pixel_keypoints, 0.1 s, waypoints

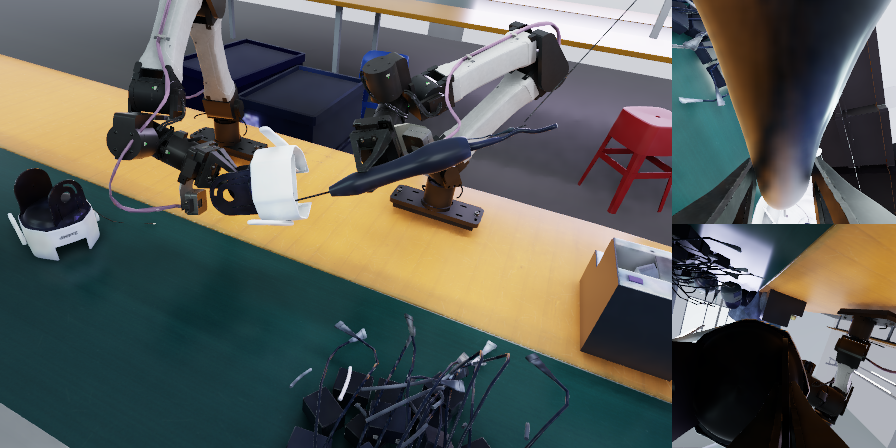R -166 -72 810, 90 45 1, 13 -29 95, 3. L 50 -76 738, -30 74 -61, -36 -68 -64, 35. Camera 580, 7 -81 -58

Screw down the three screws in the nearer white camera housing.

R343394501403441503407438497 L545359500525420515528434484
